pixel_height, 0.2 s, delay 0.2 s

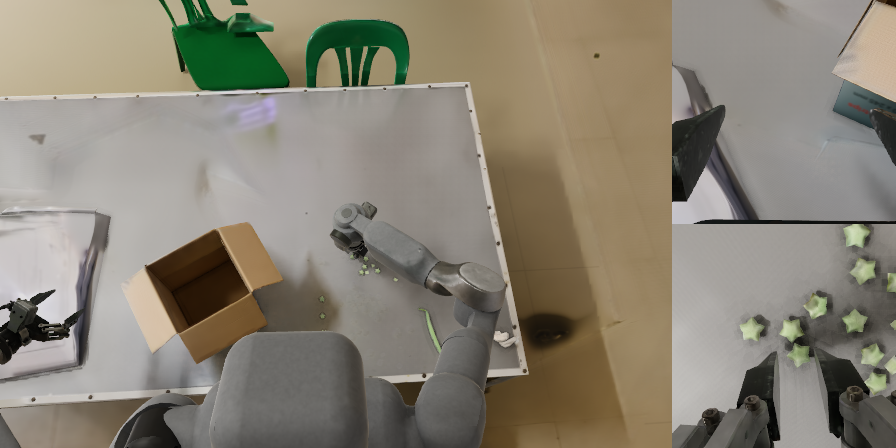R 70 1432 515, 4 100 8, 82 1 -57, 24. L -617 1179 305, 38 59 71, 87 3 -49, 88. Camera 1453, 1 92 39, 100 -1 0

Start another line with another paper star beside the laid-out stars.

R352256012500500500492
